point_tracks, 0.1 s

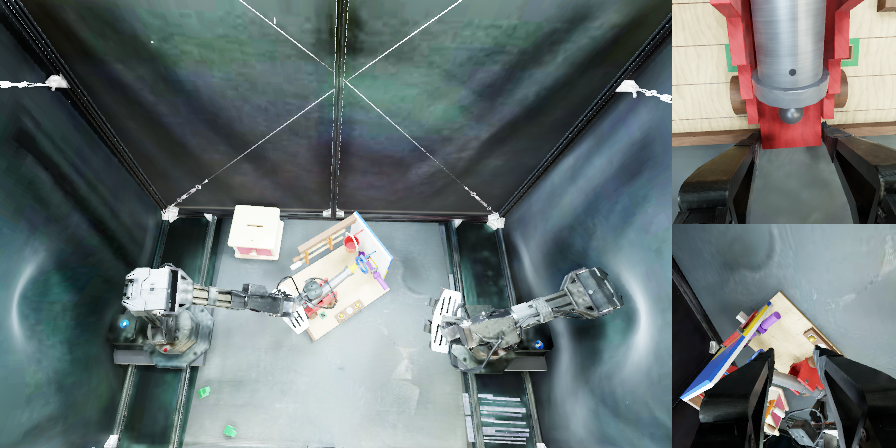R 247 235 1022, -13 2 99, -24 97 -5, 30. L -122 281 1212, 20 29 94, 57 74 -35, 46. Camera 1248, 2 -44 -90
0: (446.6, 322.3, 0.903)
1: (430.1, 302.4, 1.023)
2: (425.7, 320.8, 1.021)
10: (285.7, 309.2, 1.100)
11: (303.4, 320.8, 1.201)
12: (292.3, 303.7, 1.224)

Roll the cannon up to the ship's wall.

0: (446.5, 322.3, 0.903)
1: (430.1, 302.3, 1.024)
2: (425.7, 320.9, 1.021)
10: (285.9, 310.1, 1.098)
11: (299.9, 315.7, 1.206)
12: (296.7, 310.4, 1.213)
